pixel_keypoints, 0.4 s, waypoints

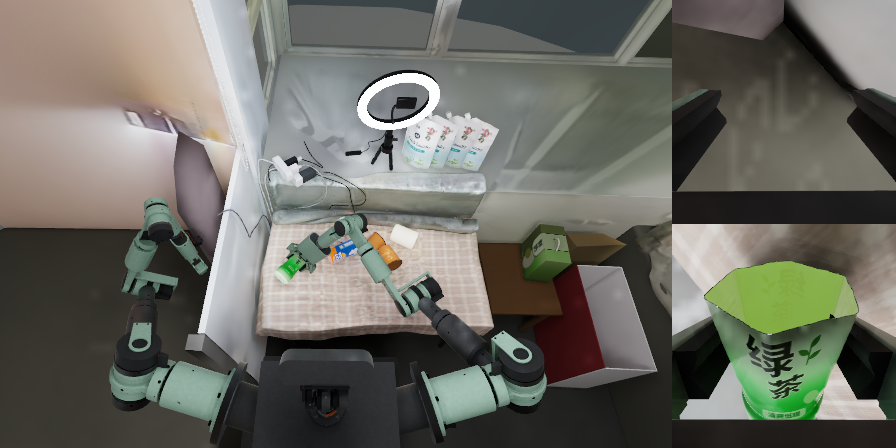R -156 149 1445, -53 41 74, 69 72 9, 58. L -463 128 1238, -1 52 85, 69 62 -37, 75. Camera 1368, 1 -51 -86

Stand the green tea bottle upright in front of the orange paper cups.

R492552456467550457481562473 L349532500369572500353544500
